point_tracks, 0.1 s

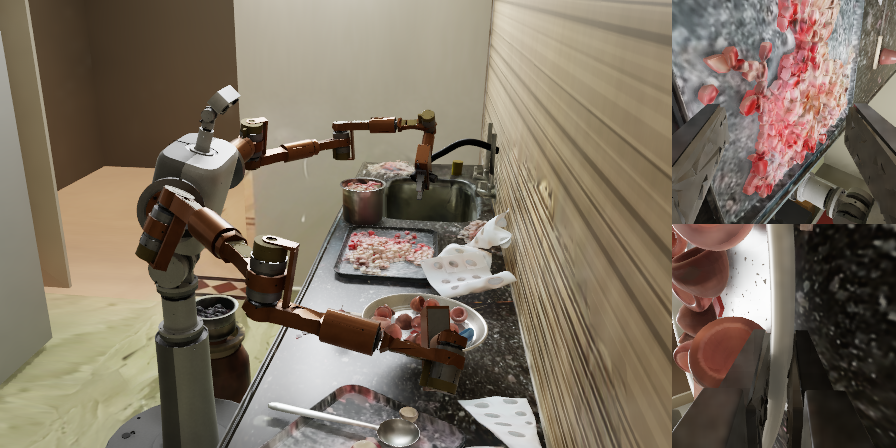R 191 271 1360, -2 27 96, 0 96 -27, 5. L 289 -110 2255, -20 84 -51, -15 -54 -83, 41. Camera 817, 0 -94 -34
0: (436.9, 348.5, 1.245)
1: (427.0, 347.4, 1.364)
2: (427.5, 359.4, 1.357)
10: (424.0, 165.0, 2.316)
11: (418.9, 187.2, 2.230)
12: (419.7, 197.4, 2.280)

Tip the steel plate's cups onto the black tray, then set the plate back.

0: (436.2, 342.6, 1.254)
1: (426.5, 342.8, 1.372)
2: (426.9, 352.4, 1.367)
10: (423.7, 165.5, 2.315)
11: (418.4, 187.7, 2.229)
12: (419.3, 198.0, 2.280)
